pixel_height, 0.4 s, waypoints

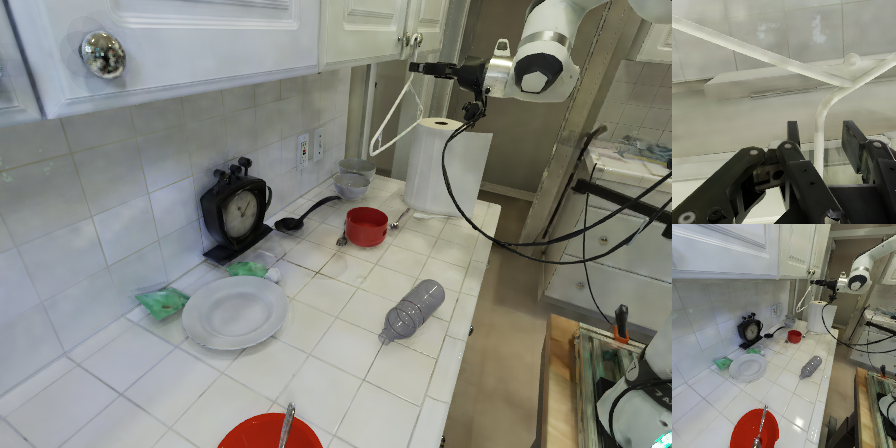R 207 99 974, -89 0 45, -45 -12 -88, 32. Camera 553, 3 50 87, 100 -6 0

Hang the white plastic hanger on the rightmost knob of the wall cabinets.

R427068456500500499535
